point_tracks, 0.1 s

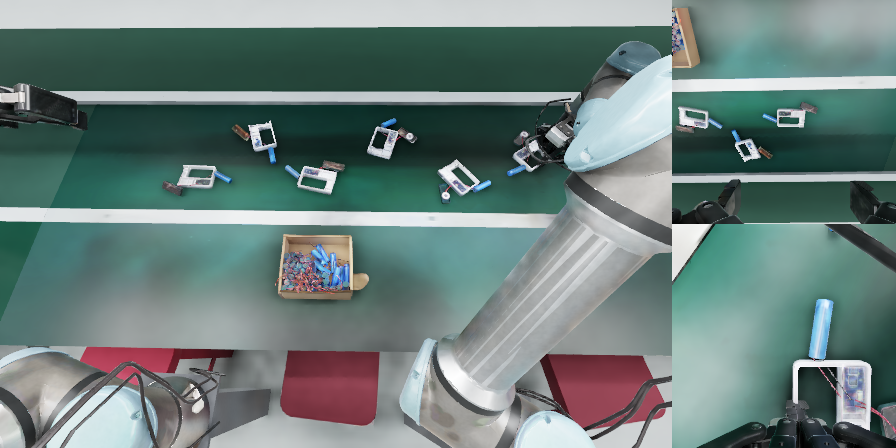R 543 -165 897, 2 42 91, -56 -75 36, 2. L -371 -134 448, 4 -6 100, -100 -3 4, 88. Camera 766, -2 -42 -91
0: (572.3, 130.0, 0.788)
1: (547.8, 163.7, 0.893)
2: (541.2, 157.9, 0.901)
10: (-58.2, 90.8, 0.328)
11: (11.1, 120.3, 0.450)
12: (90.9, 122.0, 0.446)

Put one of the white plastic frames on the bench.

0: (582.3, 119.3, 0.755)
1: (555.3, 155.3, 0.860)
2: (549.0, 149.9, 0.867)
